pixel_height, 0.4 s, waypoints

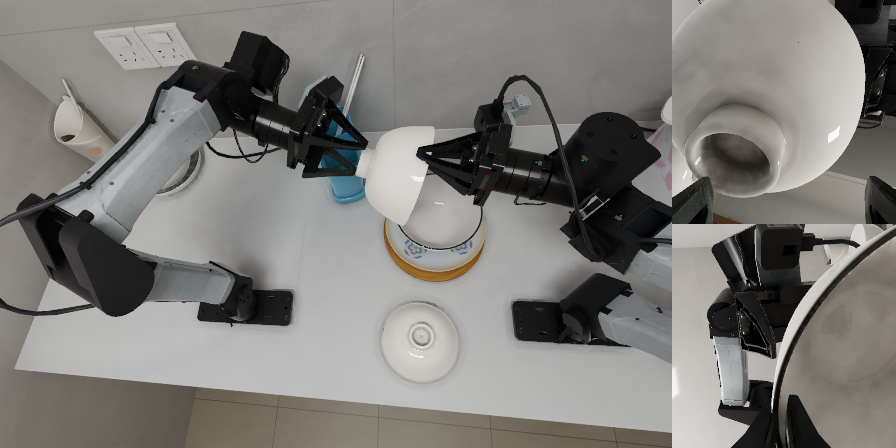R 55 415 275, -95 -3 32, -4 100 0, 7. L -49 438 300, 89 33 -32, 32 -94 -8, 74. Camera 727, -15 90 40, 99 16 0

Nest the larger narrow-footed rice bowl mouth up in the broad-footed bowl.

R443149334513499501493 L349153285505500500501
